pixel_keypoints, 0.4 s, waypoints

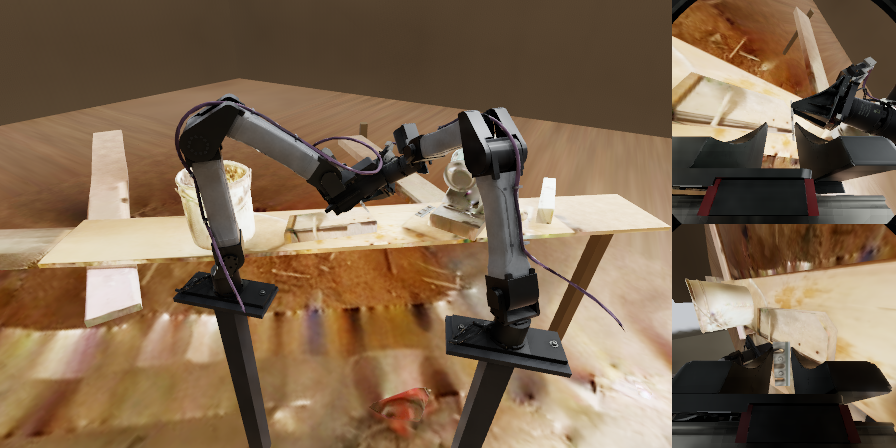R 76 -86 1045, -75 33 58, 64 58 50, 27. L 28 -74 965, -4 -25 97, 83 -55 -11, 43. Camera 586, 0 -85 -53

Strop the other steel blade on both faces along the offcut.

R558432495520453496525460482 L518470501524445500504469502
